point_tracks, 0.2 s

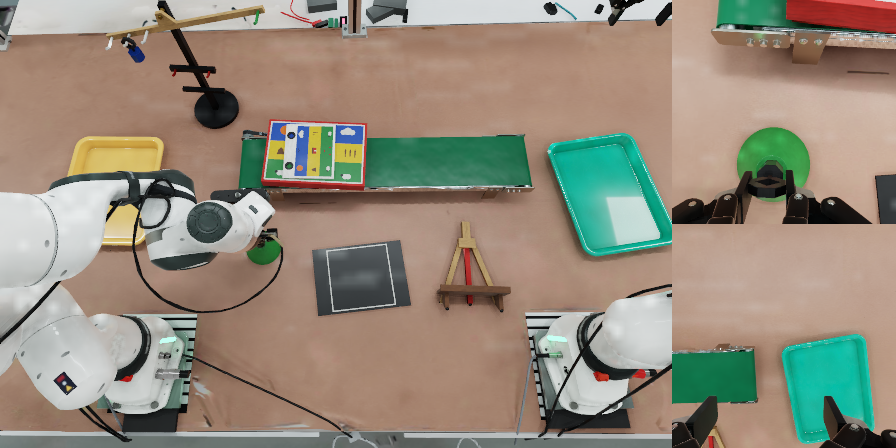R 587 -396 787, 3 36 93, 100 3 -4, 88. L -199 36 995, 2 10 99, 100 -6 -2, 31. Camera 1042, -3 -32 -95
0: (680.6, -35.6, 0.675)
1: (605.2, 23.2, 0.789)
2: (661.7, 23.6, 0.785)
10: (244.0, 234.9, 0.876)
11: (266.3, 238.0, 0.995)
12: (246.0, 239.2, 0.996)

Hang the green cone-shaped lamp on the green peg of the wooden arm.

0: (680.6, -35.6, 0.675)
1: (605.2, 23.2, 0.789)
2: (661.7, 23.5, 0.785)
10: (243.4, 234.1, 0.871)
11: (259.6, 237.7, 0.990)
12: (251.6, 238.2, 0.990)
